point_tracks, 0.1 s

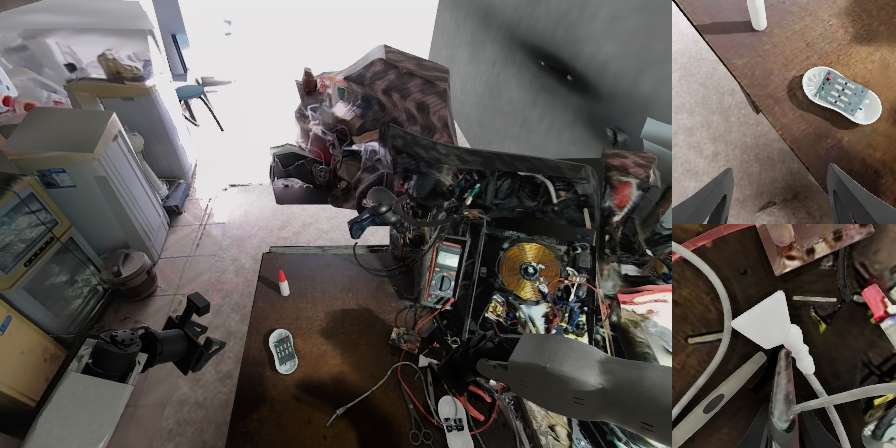R 258 359 791, -18 55 81, 73 -48 49, 16. L -269 247 719, 42 17 89, 78 43 -45, 59. Base. Camera 827, 0 -71 -70
0: (470.0, 364.4, 0.693)
1: (440.0, 380.2, 0.782)
2: (448.7, 369.5, 0.800)
10: (162.8, 347.2, 0.612)
11: (223.4, 349.0, 0.701)
12: (201.1, 327.9, 0.736)
base: (0.000, 0.000, 0.000)

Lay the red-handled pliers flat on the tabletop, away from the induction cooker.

0: (474.5, 366.9, 0.688)
1: (446.2, 380.5, 0.781)
2: (450.9, 374.6, 0.790)
10: (163.0, 347.2, 0.612)
11: (223.7, 349.2, 0.701)
12: (201.0, 327.9, 0.737)
